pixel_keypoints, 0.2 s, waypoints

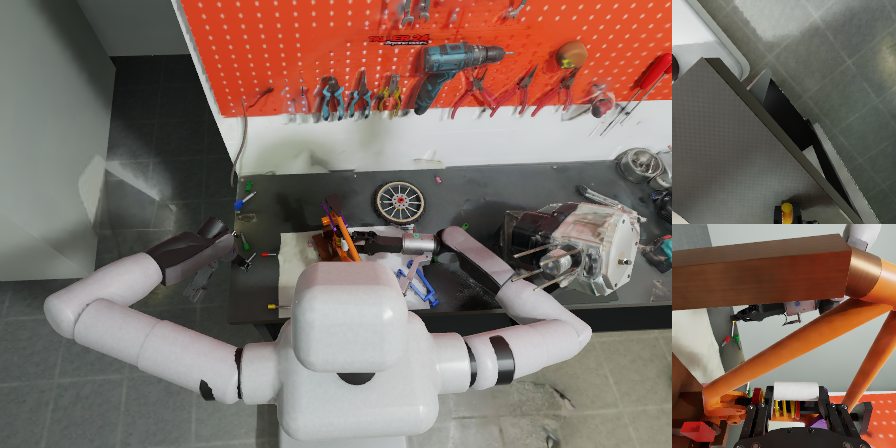R 33 48 1076, -100 -5 8, -4 -55 -83, 45. L -273 121 1220, 10 33 94, -83 -49 26, 10. Camera 1152, 1 -47 -88

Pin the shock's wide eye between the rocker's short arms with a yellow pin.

R559531500513535495512520506 L398536470410550472415555474
